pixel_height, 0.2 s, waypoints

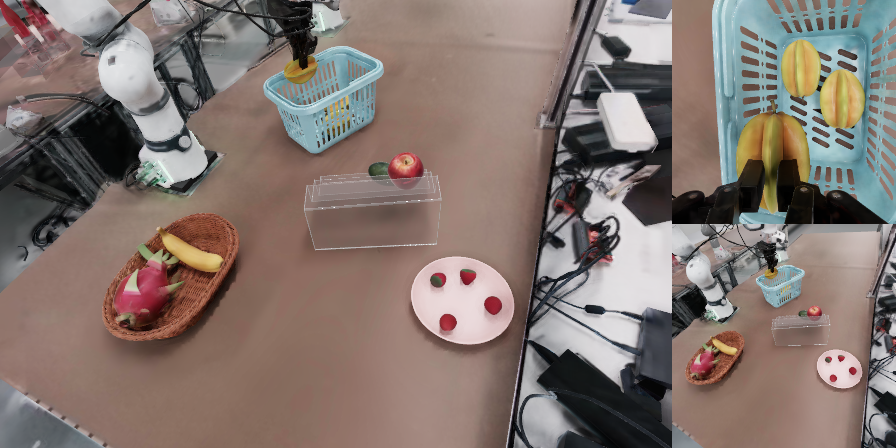R -167 498 1057, -16 97 20, 59 26 -77, 10. Camera 739, -10 75 66, 99 13 0

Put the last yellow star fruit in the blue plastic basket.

R302066222500500500490
